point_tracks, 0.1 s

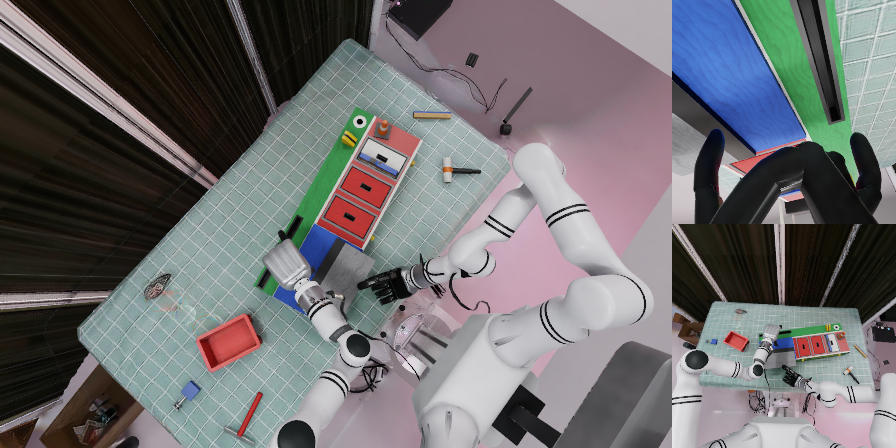R 62 158 1005, -100 -8 2, 1 15 99, 39, tips -24 88 126, -43 119 151, -31 77 82, -45 76 74, -65 69 67. L -96 73 977, 31 -29 91, -66 -75 -1, 100, tips 28 70 139, 41 159 145, 39 79 96, 49 70 65, 58 73 48. Camera 1123, -1 -15 -99
0: (407.6, 290.3, 1.002)
1: (360.9, 286.2, 0.976)
2: (359.8, 286.0, 1.034)
3: (-0.024, 0.088, 0.126)
4: (-0.043, 0.119, 0.151)
5: (-0.031, 0.077, 0.082)
6: (-0.045, 0.076, 0.074)
7: (-0.065, 0.069, 0.067)
10: (275.1, 272.9, 0.869)
11: (281.1, 235.2, 0.977)
12: (313.1, 271.8, 0.978)
13: (0.028, 0.070, 0.139)
14: (0.041, 0.159, 0.145)
15: (0.039, 0.079, 0.096)
16: (0.049, 0.070, 0.065)
17: (0.058, 0.073, 0.048)

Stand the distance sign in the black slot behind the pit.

0: (404.7, 289.5, 1.002)
1: (358.0, 285.5, 0.977)
2: (357.0, 285.3, 1.033)
